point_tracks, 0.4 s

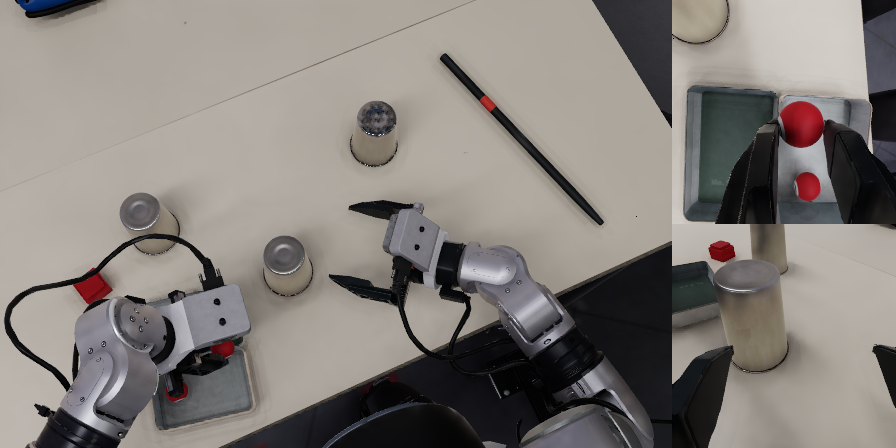R 15 22 905, -92 -18 34, 28 -92 29, 81. L -128 135 852, 42 23 88, 31 87 -38, 24. Camera 939, 0 -29 -96
0: (451.6, 264.0, 0.864)
1: (336.8, 285.1, 0.890)
2: (361.2, 203.4, 0.919)
10: (145.5, 338.4, 0.746)
11: (221.8, 368.7, 0.843)
12: (211.2, 330.6, 0.860)

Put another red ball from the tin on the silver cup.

0: (478.1, 233.6, 0.872)
1: (368.9, 204.0, 0.915)
2: (428.7, 145.8, 0.937)
10: (179.5, 284.2, 0.731)
11: (258.5, 280.7, 0.834)
12: (248.8, 265.1, 0.839)
